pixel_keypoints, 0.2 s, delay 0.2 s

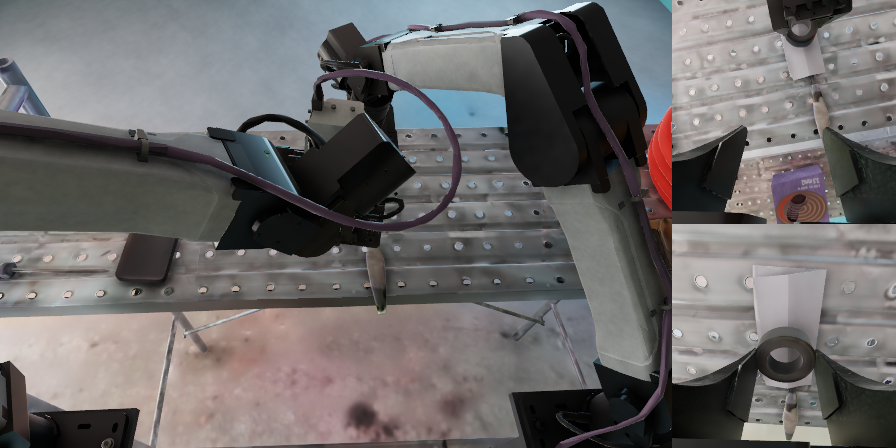R 41 -99 750, -6 26 96, 100 -4 7, 60. L -11 -14 555, 9 -26 96, 99 14 -6, 86. Camera 598, 1 -58 -81

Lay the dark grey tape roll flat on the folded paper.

R528383517511427518532426512 L479524500533492500451476500
